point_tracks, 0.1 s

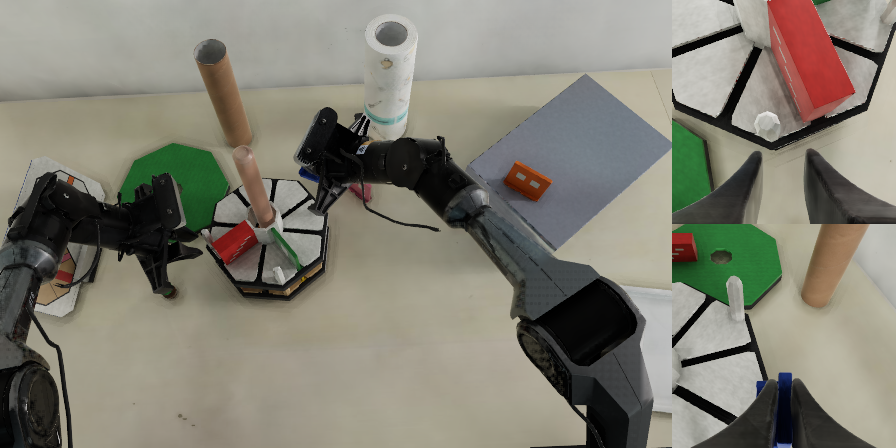R -36 -94 802, -61 -8 79, 42 -87 24, 7. L -223 31 784, 49 20 85, 30 87 -38, 23. Camera 865, -2 -39 -92
0: (362.8, 162.5, 0.707)
1: (308.7, 170.8, 0.798)
2: (316.3, 155.9, 0.805)
10: (122.9, 229.5, 0.683)
11: (192.1, 256.8, 0.776)
12: (186.6, 231.9, 0.792)

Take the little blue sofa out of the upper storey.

0: (384.0, 198.6, 0.729)
1: (341.7, 187.3, 0.831)
2: (348.3, 176.8, 0.832)
10: (126.0, 223.7, 0.688)
11: (194.2, 252.2, 0.781)
12: (189.1, 228.0, 0.797)
